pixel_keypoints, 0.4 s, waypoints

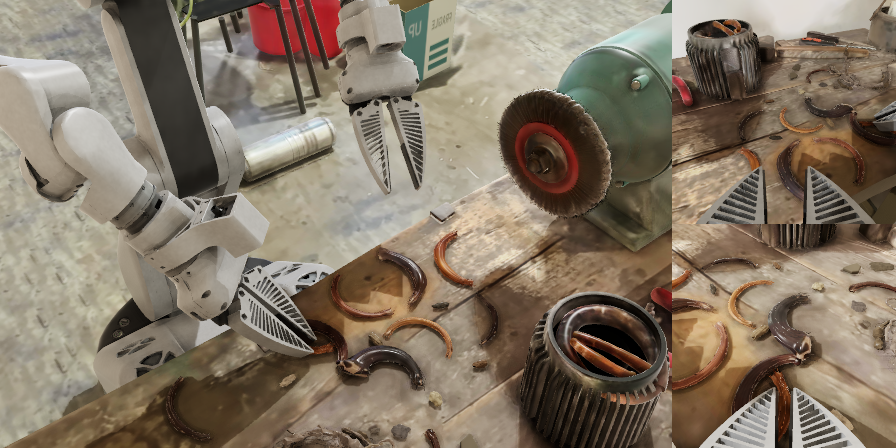R -41 137 951, 66 62 43, -17 68 -71, 10. L 83 -56 1041, 19 96 -18, -97 16 -18, 32. Base. Camera 770, 0 -73 -69

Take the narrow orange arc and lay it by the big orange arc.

R385565480465641480461667483 L546303500543439500586430500 B500500500
